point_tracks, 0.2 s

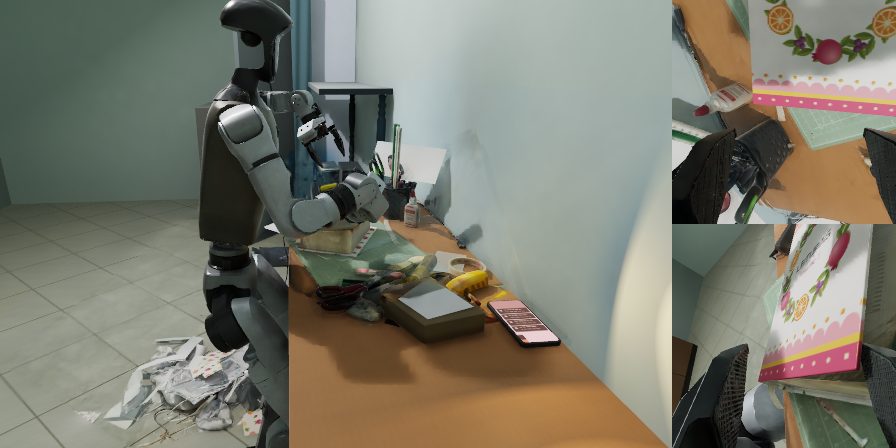R 13 -37 1066, -32 1 95, 72 65 24, 53. L -14 -175 1224, 48 87 12, -83 40 39, 64. Camera 430, 0 -95 -32
0: (360.7, 205.9, 0.952)
1: (330.2, 198.2, 1.057)
2: (352.7, 218.6, 1.075)
10: (309.3, 119.2, 1.210)
11: (318.1, 166.2, 1.241)
12: (343.8, 151.9, 1.208)

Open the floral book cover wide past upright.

0: (353.6, 199.0, 0.953)
1: (321.2, 187.9, 1.051)
2: (343.9, 206.7, 1.076)
10: (309.4, 119.2, 1.210)
11: (318.2, 166.1, 1.241)
12: (343.8, 151.9, 1.208)
